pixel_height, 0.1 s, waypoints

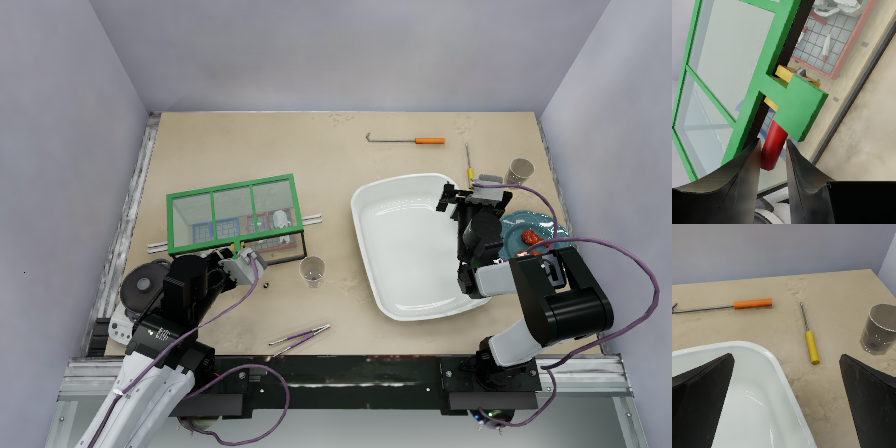R 302 831 541, 15 -1 99, 99 -1 -15, 88. L -245 832 370, 22 47 86, 51 69 -51, 20. Camera 976, 0 88 47, 100 0 0

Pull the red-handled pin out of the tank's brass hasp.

R468187146 L215267121477461466480
